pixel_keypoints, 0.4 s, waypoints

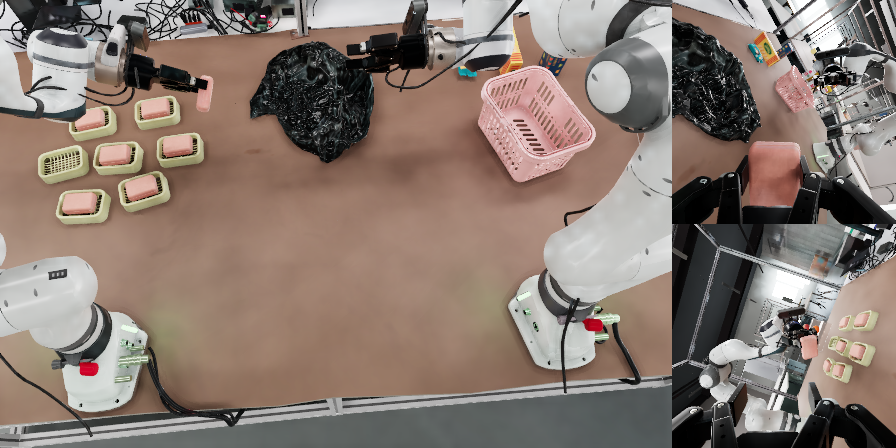R 31 -369 1039, -99 10 -3, -3 9 100, 68. L -315 -325 1111, 95 15 29, 28 8 -96, 54. Camera 1116, -2 -45 -90

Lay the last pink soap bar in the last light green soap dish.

R579232476526226479524252474 L288276503340310537339311500
